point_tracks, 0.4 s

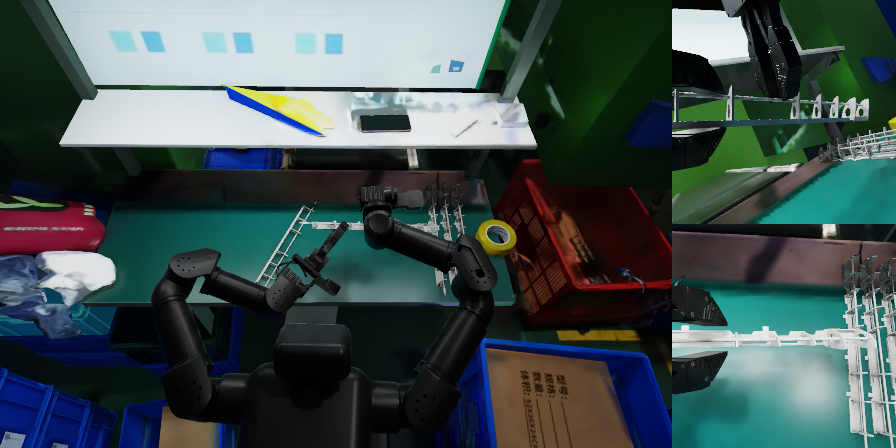R 126 -2 1262, 5 24 97, 5 97 -25, 30. L 20 9 1255, 58 -72 38, -30 25 92, 37. Camera 1255, 2 -56 -83
0: (377.1, 213.4, 1.145)
1: (374.5, 216.0, 1.268)
2: (375.7, 231.0, 1.255)
10: (320.2, 255.1, 1.210)
11: (339.6, 229.0, 1.282)
12: (345.2, 224.7, 1.229)

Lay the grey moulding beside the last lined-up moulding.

0: (376.7, 214.7, 1.155)
1: (374.3, 222.1, 1.274)
2: (374.8, 228.0, 1.269)
10: (320.2, 255.1, 1.210)
11: (340.3, 228.5, 1.275)
12: (344.4, 225.3, 1.236)
